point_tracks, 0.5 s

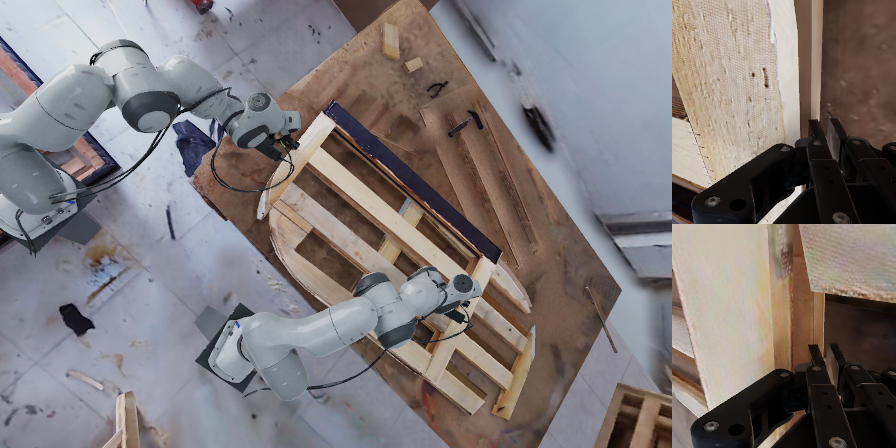R 500 325 1658, 17 35 92, -82 -47 33, 9. L -175 -295 1470, 15 19 97, -81 -54 23, 9. Camera 1405, 43 -11 -90
0: (455.9, 294.7, 1.547)
1: (455.7, 301.5, 1.653)
2: (449.5, 297.9, 1.663)
10: (280.8, 133.1, 1.354)
11: (286.9, 144.4, 1.473)
12: (292.9, 148.3, 1.467)

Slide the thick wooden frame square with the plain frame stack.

0: (456.1, 295.6, 1.550)
1: (456.1, 302.4, 1.655)
2: (450.0, 298.8, 1.665)
10: (282.3, 134.0, 1.354)
11: (288.6, 145.5, 1.474)
12: (294.6, 149.3, 1.467)
